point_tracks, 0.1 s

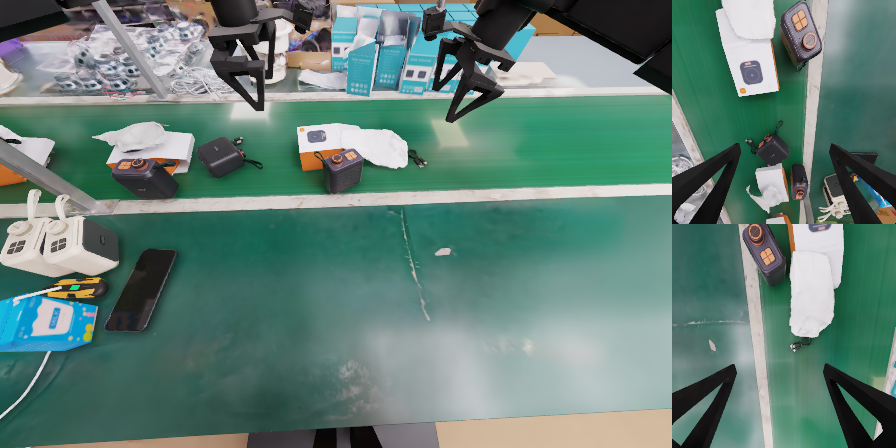R 202 -231 394, -25 49 84, 0 -86 51, 99. L -129 -241 375, 7 50 86, 1 86 -50, 99. Base. Camera 425, 0 -50 -87
0: (504.5, 13.6, 0.294)
1: (454.6, 118.8, 0.364)
2: (437.7, 82.0, 0.424)
10: (228.5, -12.6, 0.271)
11: (256.6, 106.9, 0.345)
12: (267.8, 70.0, 0.405)
base: (0.000, 0.000, 0.000)

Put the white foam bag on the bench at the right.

0: (504.5, 13.6, 0.294)
1: (454.6, 118.8, 0.364)
2: (437.6, 82.1, 0.424)
10: (228.4, -12.8, 0.271)
11: (256.6, 106.8, 0.345)
12: (267.7, 69.9, 0.405)
base: (0.010, 0.001, 0.000)
